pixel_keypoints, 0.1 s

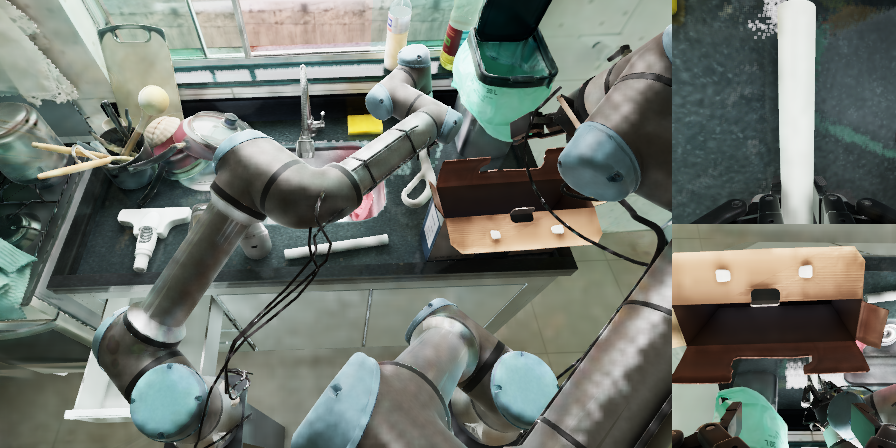R 353 -148 669, 0 6 100, -100 3 0, 88. L 256 -208 1150, 24 61 76, 97 -23 -12, 27. Camera 917, -2 -53 -85

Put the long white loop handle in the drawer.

L584342491590389493583392491
